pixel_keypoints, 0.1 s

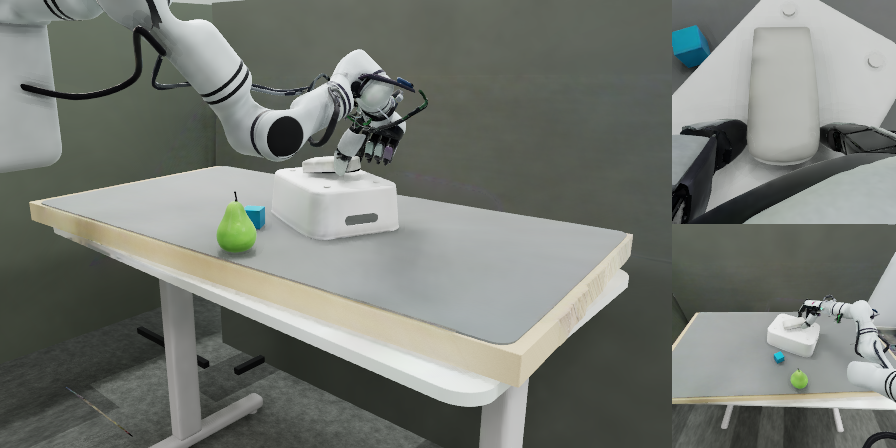R 28 -120 1252, -56 65 52, 49 -25 84, 52, tips -9 29 156, -10 107 164, -17 65 85, -34 67 76, -52 69 66. Camera 347, 0 -96 -28

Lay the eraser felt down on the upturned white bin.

R547352502511420516517417486t500500500i500499500
